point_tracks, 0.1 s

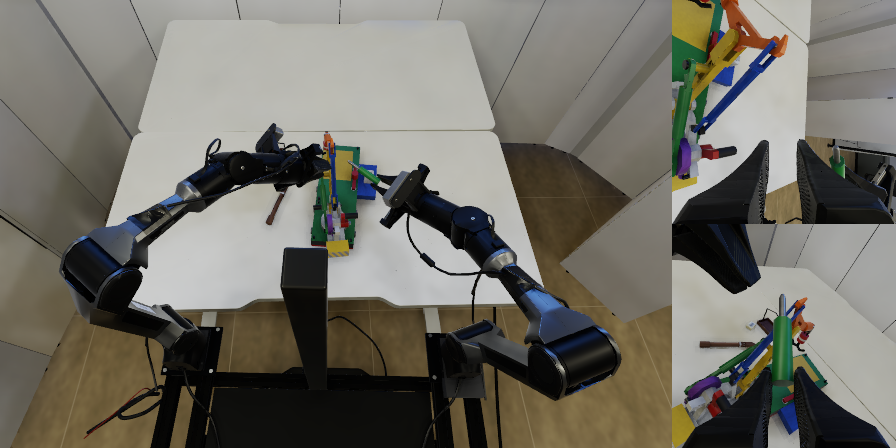R 92 -86 823, -65 -43 62, 58 -82 4, 13. L -31 -119 831, 69 -10 72, 61 -45 -65, 17. Camera 968, 2 -50 -87
0: (424.9, 206.1, 0.748)
1: (375.1, 189.8, 0.822)
2: (384.1, 177.0, 0.824)
10: (276.8, 168.3, 0.745)
11: (326.8, 163.5, 0.819)
12: (316.5, 173.1, 0.843)

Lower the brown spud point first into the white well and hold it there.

0: (424.9, 206.1, 0.748)
1: (376.8, 187.4, 0.822)
2: (382.5, 179.3, 0.823)
10: (272.1, 175.3, 0.792)
11: (313.8, 179.2, 0.884)
12: (299.0, 185.7, 0.905)
